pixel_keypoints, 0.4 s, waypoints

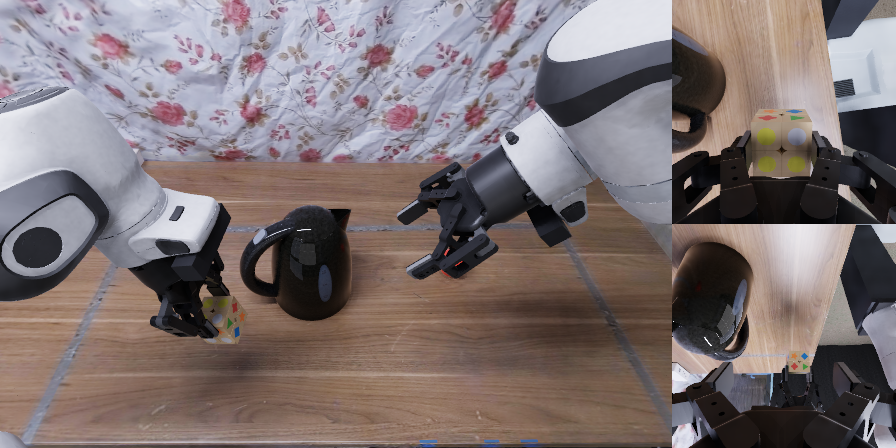R 93 24 498, -69 52 51, 1 71 -71, 85. L -170 122 545, 26 68 68, -13 72 -68, 46. Camera 688, 2 -70 -72

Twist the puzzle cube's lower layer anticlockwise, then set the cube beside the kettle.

R620479551531494519537586524 L372481447427581474430557426
